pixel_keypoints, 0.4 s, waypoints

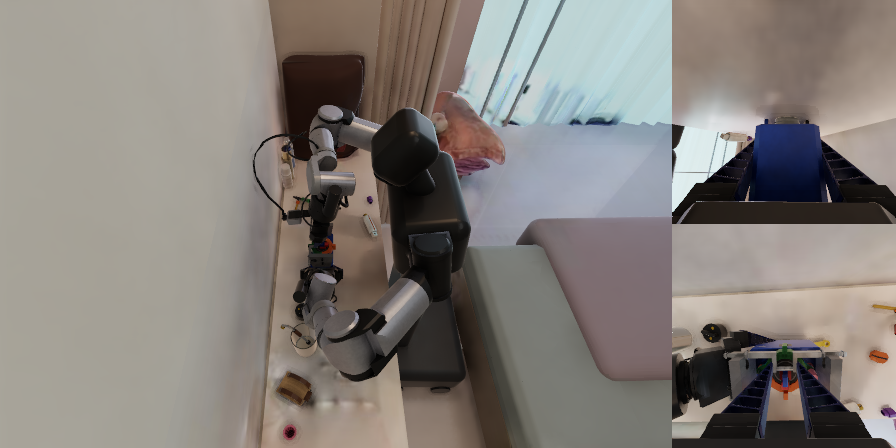R -70 58 1181, -26 60 76, 0 -78 62, 36. L -48 155 1248, 0 -13 99, -100 1 0, 76. Camera 1118, 0 -61 -79

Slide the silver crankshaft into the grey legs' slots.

R492493499483530509483523490 L485579500478565500494565500
